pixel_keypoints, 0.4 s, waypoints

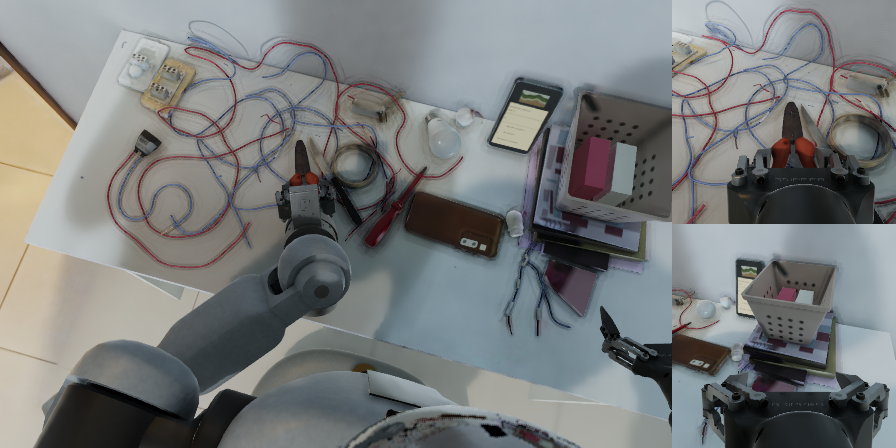R 442 120 818, 0 -63 78, 100 -1 -1, 102. L -57 -74 990, -9 -47 88, 99 -11 4, 54. Camera 971, 0 -28 -96

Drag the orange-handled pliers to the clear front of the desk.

L472487482479439482460441484
